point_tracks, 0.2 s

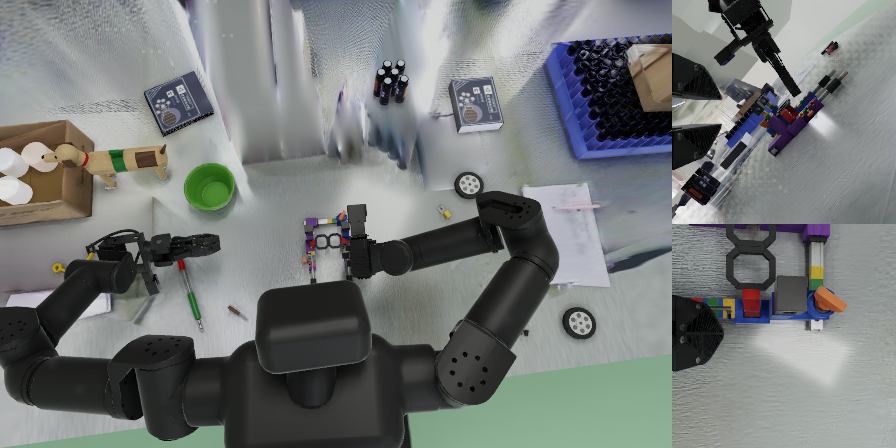R 65 83 1204, -1 4 100, 100 -7 2, 0. L -319 51 1120, 96 -13 26, -29 -49 82, 24. Camera 1224, -1 -30 -96
0: (361.9, 254.5, 1.084)
1: (355.3, 253.5, 1.204)
2: (362.2, 253.0, 1.204)
10: (167.6, 249.6, 1.089)
11: (215.2, 239.0, 1.138)
12: (216.1, 247.6, 1.102)

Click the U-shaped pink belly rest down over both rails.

0: (361.8, 253.3, 1.076)
1: (355.0, 252.1, 1.196)
2: (362.0, 251.6, 1.196)
10: (167.6, 249.6, 1.089)
11: (215.1, 239.0, 1.138)
12: (216.0, 247.6, 1.102)
